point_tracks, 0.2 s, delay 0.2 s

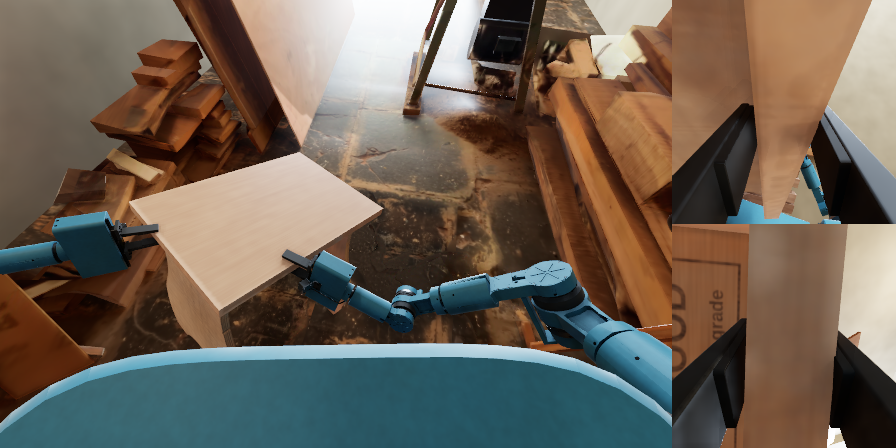R -115 87 696, -88 -44 14, 23 -68 -69, 29. L -419 25 669, 90 -19 39, 11 -77 -62, 29. Base. Camera 1262, -1 -59 -81
0: (332.0, 283.8, 0.679)
1: (286.8, 266.1, 0.713)
2: (289.1, 253.9, 0.679)
10: (90.5, 246.4, 0.622)
11: (151.4, 226.7, 0.654)
12: (157.4, 242.6, 0.685)
base: (0.000, 0.000, 0.000)

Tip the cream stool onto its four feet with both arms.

0: (328.2, 287.7, 0.678)
1: (282.5, 270.8, 0.709)
2: (284.1, 259.6, 0.676)
10: (85.1, 255.4, 0.623)
11: (145.9, 235.0, 0.655)
12: (152.1, 249.1, 0.683)
base: (0.000, 0.000, -0.001)
